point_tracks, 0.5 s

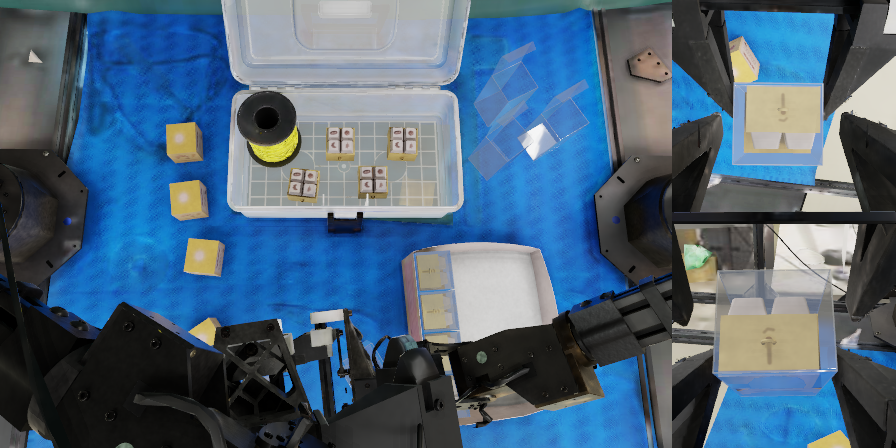R -75 167 434, -99 11 -2, -11 -98 19, 51. L -62 158 383, -14 20 97, 14 97 -18, 56. Camera 678, 0 -20 -98
0: (382.8, 387.5, 0.436)
1: (258.9, 443.1, 0.427)
2: (252.7, 363.8, 0.440)
10: (257.4, 455.4, 0.267)
11: (266.5, 463.4, 0.376)
12: (256.0, 367.2, 0.390)

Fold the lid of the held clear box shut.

0: (383.1, 388.8, 0.436)
1: (258.8, 438.3, 0.428)
2: (253.4, 371.6, 0.439)
10: (250.9, 458.8, 0.265)
11: (261.7, 466.8, 0.374)
12: (251.5, 369.6, 0.388)
